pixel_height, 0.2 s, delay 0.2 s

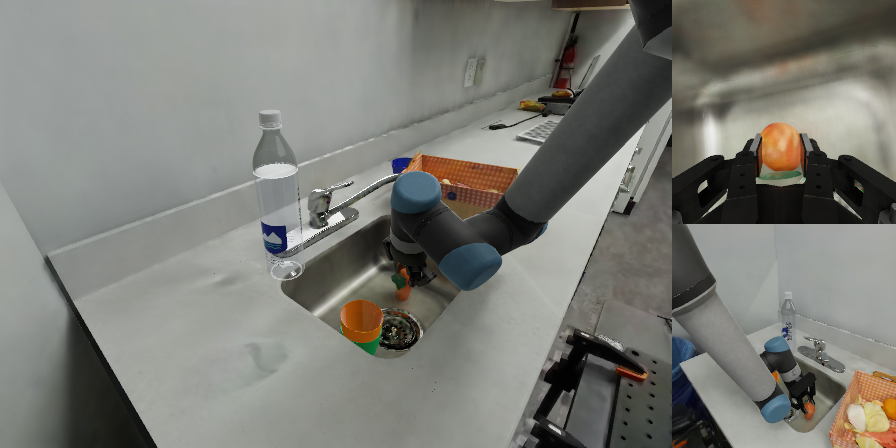R 154 482 593, 11 91 40, 61 26 -75, 31. Camera 552, -1 50 86, 100 1 0

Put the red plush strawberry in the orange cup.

R405269130496483496469
